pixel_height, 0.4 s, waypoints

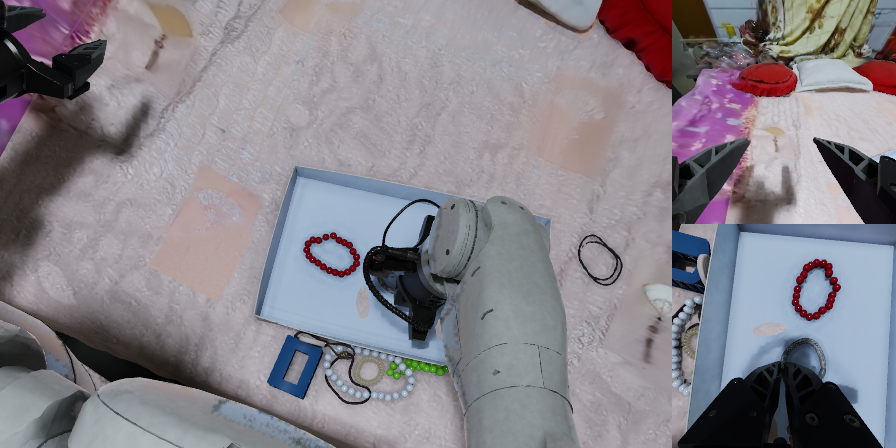R 87 923 213, -26 97 5, 18 -1 98, 5. L -298 703 455, 39 56 73, 88 0 -47, 79. Camera 942, 0 95 31, 100 0 0

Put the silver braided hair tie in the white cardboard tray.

R403292017500499500511
